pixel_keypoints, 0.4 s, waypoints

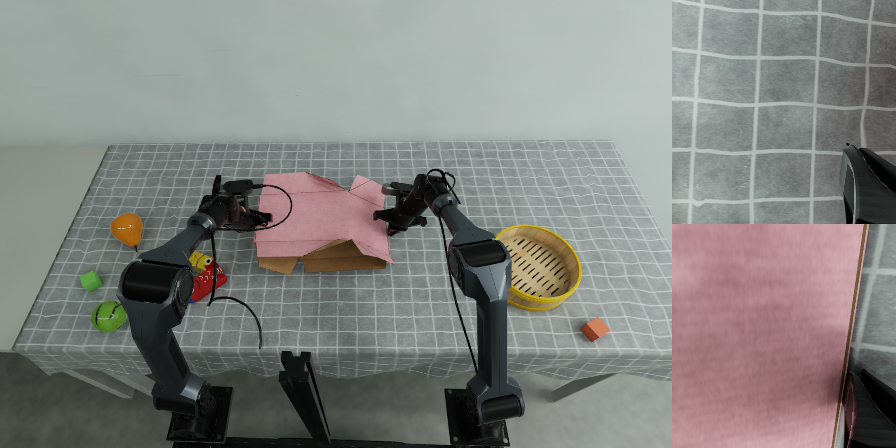R 152 20 1104, -25 50 83, 97 12 22, 0. L -224 3 1059, 11 20 97, 99 -8 -10, 0. Camera 939, -2 -57 -82

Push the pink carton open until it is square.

R571483499548511500554512502 L413479474430494478423494478
